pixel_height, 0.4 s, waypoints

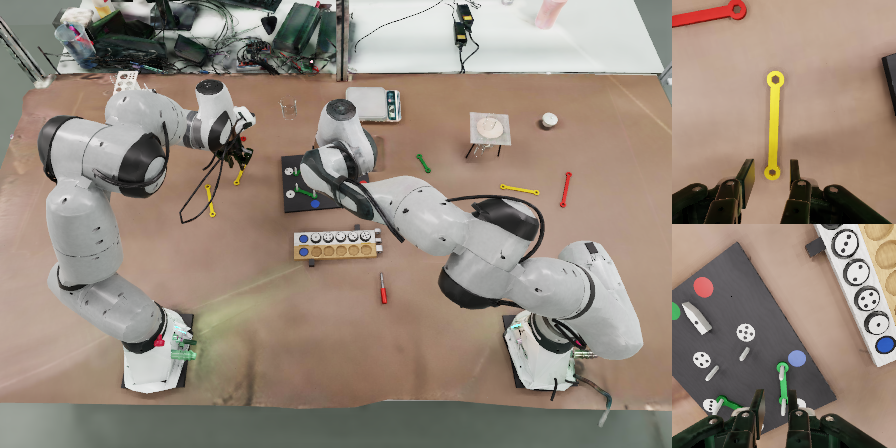R -44 1137 731, -14 98 11, -42 4 -91, 23. L -324 1220 834, 1 100 -1, 98 -1 -21, 33. Camera 1286, 0 89 45, 100 0 0

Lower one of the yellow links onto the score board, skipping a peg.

R323178149500500500499 L237167051501505502501
